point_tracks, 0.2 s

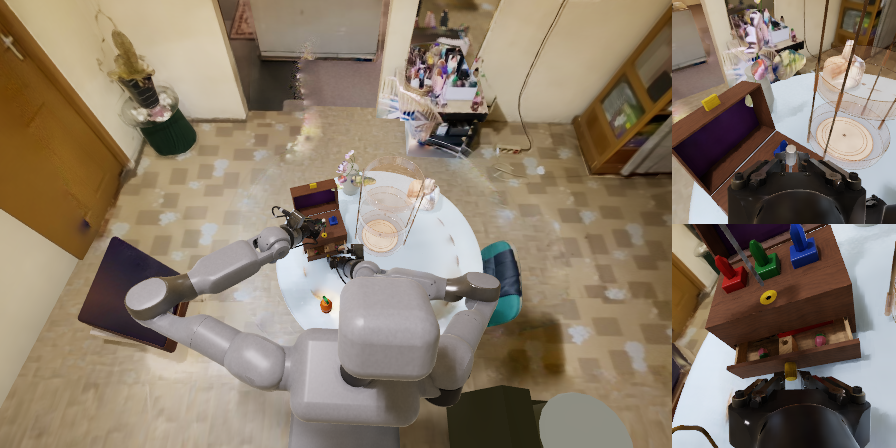R -28 138 1413, -45 -10 89, 89 -4 45, 15. L -47 -8 1288, 47 -22 85, 79 54 -29, 13. Camera 1331, 0 -48 -88
0: (343.0, 263.9, 1.306)
1: (325.2, 258.4, 1.405)
2: (333.0, 257.7, 1.421)
10: (305.6, 229.4, 1.186)
11: (326.9, 224.3, 1.283)
12: (319.9, 219.4, 1.293)

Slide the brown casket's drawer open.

0: (344.6, 269.2, 1.296)
1: (328.2, 263.1, 1.398)
2: (332.7, 262.6, 1.407)
10: (305.7, 229.4, 1.186)
11: (325.5, 223.2, 1.285)
12: (321.3, 220.3, 1.291)
